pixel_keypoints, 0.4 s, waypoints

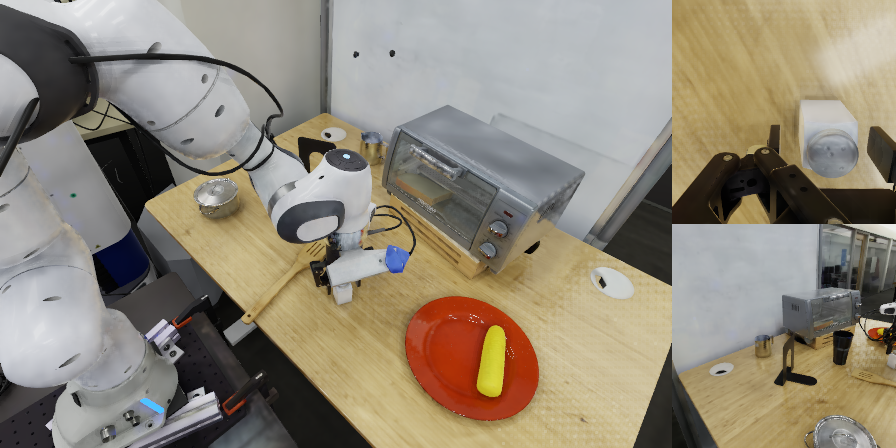R 16 140 826, 0 71 70, -95 22 -22, 65. Camera 732, 0 -70 -71

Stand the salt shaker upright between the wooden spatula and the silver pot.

R507540498515589494497595506
